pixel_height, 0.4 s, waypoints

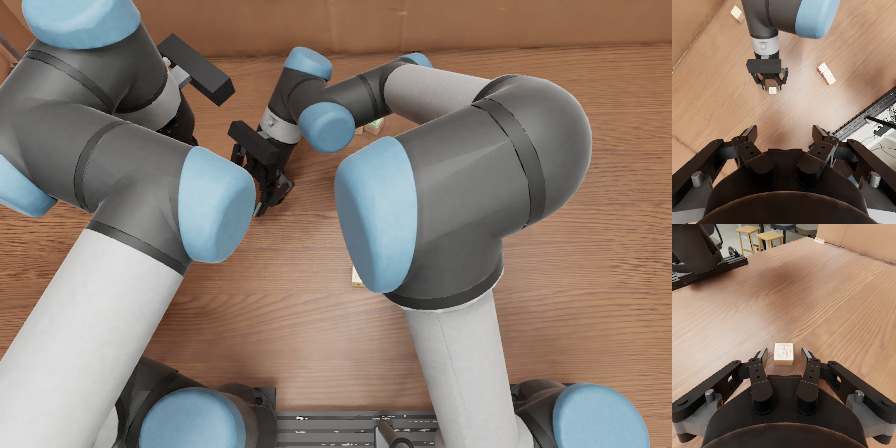R -208 880 385, -47 71 -52, -74 0 67, 52. L -213 585 299, 0 100 0, 74 0 -67, 85. Camera 916, -4 93 35, 100 4 0

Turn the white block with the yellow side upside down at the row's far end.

R248202032499500500452 L193171331
